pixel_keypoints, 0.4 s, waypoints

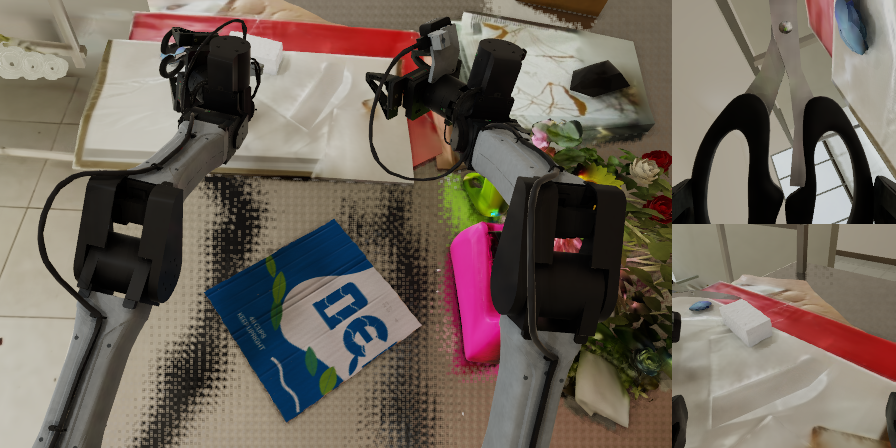R 95 -250 800, -64 -56 53, 77 -49 41, 98. L -268 -284 850, -63 -61 48, -26 75 60, 85. Camera 714, 9 -53 -84

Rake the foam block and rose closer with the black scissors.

R616315500532288500585248500 L385315524348290508350240539
